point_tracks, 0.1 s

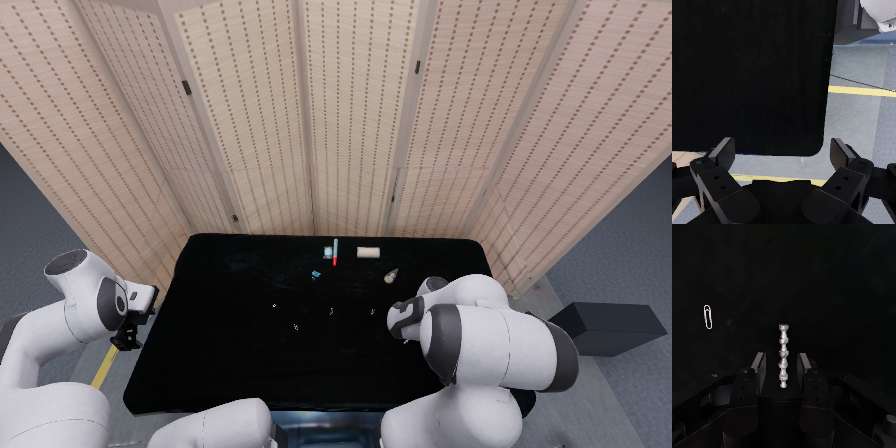R 293 388 1085, 0 65 76, 66 57 -49, 30. L -526 289 809, -3 66 75, 3 75 -66, 85. Camera 1140, 0 -65 -76
0: (422.3, 315.5, 0.994)
1: (409.9, 323.9, 1.097)
2: (420.5, 334.0, 1.073)
10: (122.5, 309.4, 0.719)
11: (137.2, 348.3, 0.775)
12: (152.4, 310.7, 0.844)

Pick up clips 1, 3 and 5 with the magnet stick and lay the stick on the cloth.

0: (422.2, 315.8, 0.998)
1: (409.9, 324.2, 1.101)
2: (420.4, 334.2, 1.077)
10: (122.0, 309.8, 0.719)
11: (136.7, 348.8, 0.774)
12: (152.1, 311.2, 0.843)
